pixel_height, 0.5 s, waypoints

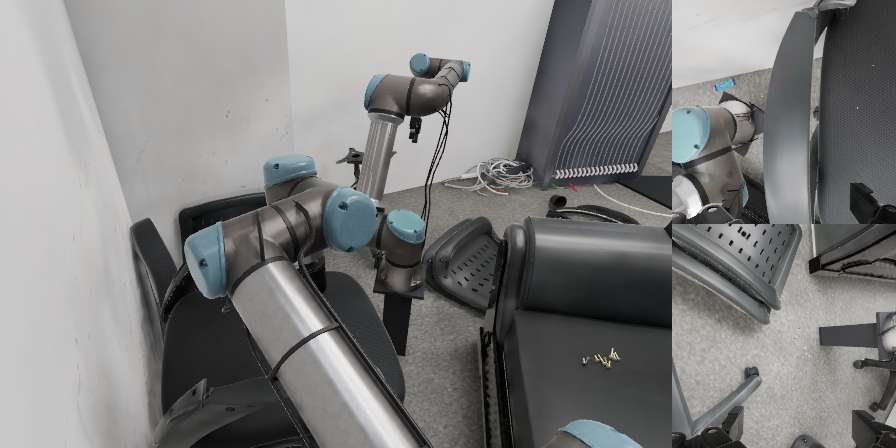R 310 771 1696, -16 85 -51, -28 -53 -80, 88. L -41 598 495, 8 97 -23, -25 24 94, 88. Camera 1322, 0 57 82, 100 0 0

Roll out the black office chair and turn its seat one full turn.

R413141551 L306387661499501502500
